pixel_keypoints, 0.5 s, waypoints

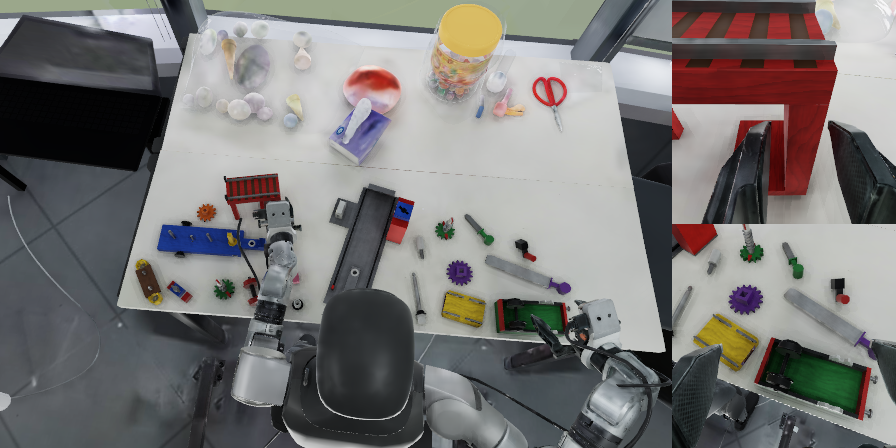R 401 159 818, -25 -46 85, 95 -26 14, 86. L -133 -51 1044, -15 -78 61, 99 -11 10, 31. Camera 993, 2 -39 -92

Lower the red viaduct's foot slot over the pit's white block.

R770702501694644500745618500 L447528499447466498439467501
